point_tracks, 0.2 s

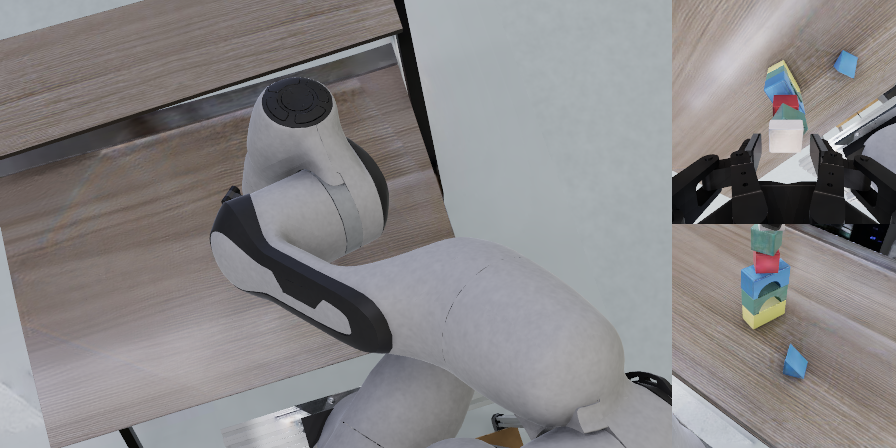R -85 32 1205, -14 46 88, 88 46 -10, 44. Camera 1364, 0 -20 -98
0: (278.0, 203.8, 1.100)
1: (247.6, 237.2, 1.208)
2: (291.7, 260.8, 1.202)

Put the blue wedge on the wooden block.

0: (284.8, 200.6, 1.079)
1: (247.3, 231.7, 1.188)
2: (301.9, 261.3, 1.180)
